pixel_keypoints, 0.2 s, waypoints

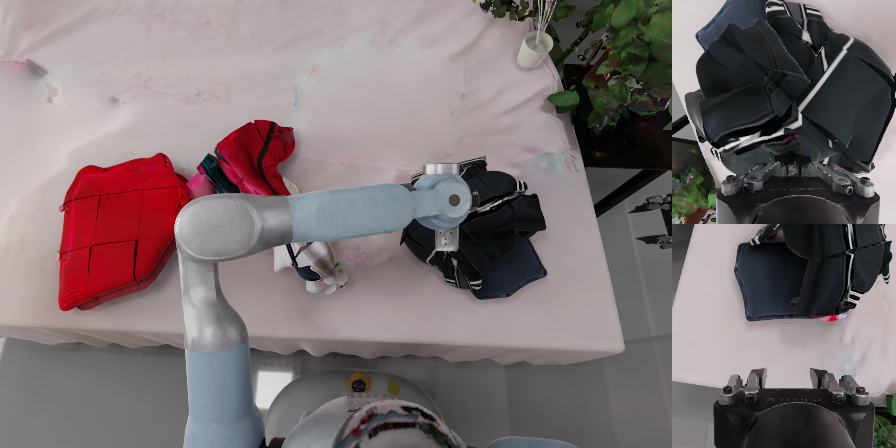R 578 2 840, -6 10 99, -23 -97 8, 49. L 280 -52 975, 38 -5 92, -92 -2 38, 10. Camera 1127, 0 -35 -94

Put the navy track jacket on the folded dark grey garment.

R850491500803530500793474500 L614491560618491551627491554
